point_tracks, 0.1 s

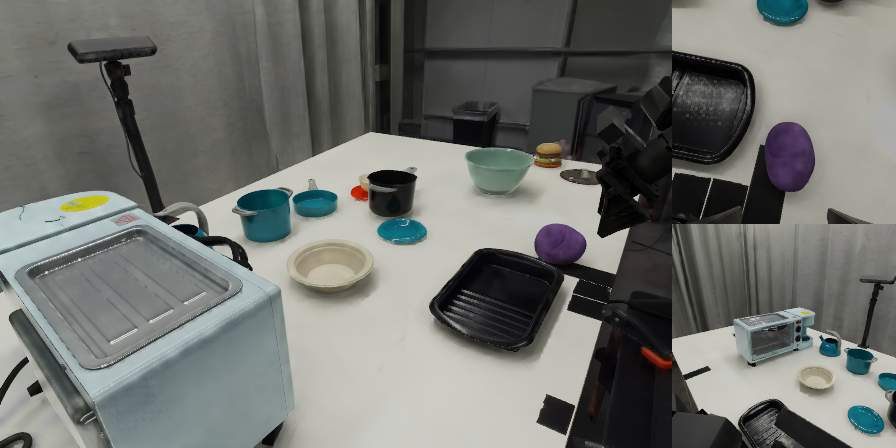R 461 -5 718, -50 54 67, 47 -48 74, 73. Camera 443, -5 -89 -45
0: (680.0, 177.6, 0.638)
1: (606.1, 234.5, 0.684)
2: (605.8, 208.4, 0.753)

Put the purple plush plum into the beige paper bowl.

0: (647.9, 197.1, 0.669)
1: (580.3, 251.2, 0.714)
2: (582.2, 225.4, 0.783)
